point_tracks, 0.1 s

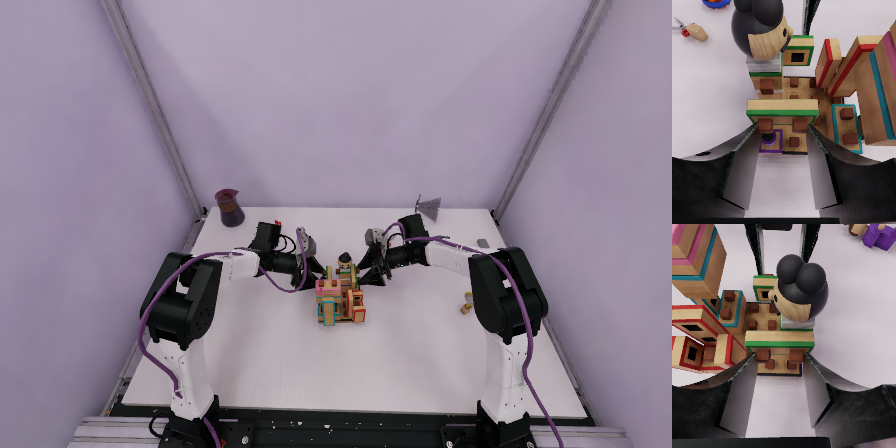R 69 144 872, -95 25 20, -4 -71 70, 45. L -39 153 875, 96 18 22, 3 70 -71, 45. Camera 825, -1 -70 -71
0: (401.2, 264.6, 0.848)
1: (361.0, 283.6, 0.849)
2: (358.8, 265.0, 0.895)
10: (280.8, 270.9, 0.848)
11: (322.3, 286.5, 0.852)
12: (322.3, 268.1, 0.898)

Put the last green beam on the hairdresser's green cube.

0: (401.2, 264.5, 0.848)
1: (360.2, 276.9, 0.865)
2: (359.5, 271.2, 0.879)
10: (282.9, 269.1, 0.842)
11: (324.6, 278.2, 0.863)
12: (324.5, 272.4, 0.877)
